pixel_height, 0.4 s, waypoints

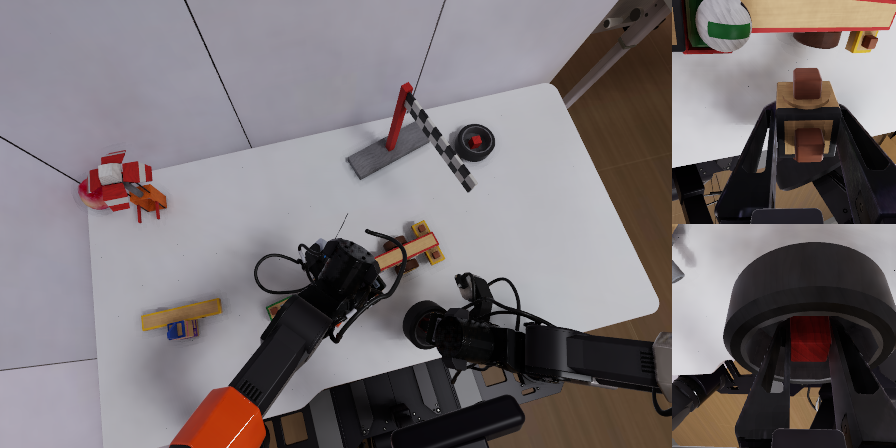R 172 721 9, -39 90 19, 89 42 -19, 20. L 60 681 81, 46 84 27, 68 -53 50, 31. Camera 823, 0 96 28, 100 0 0

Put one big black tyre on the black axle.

R418331128544502535480 L370284142500500500469
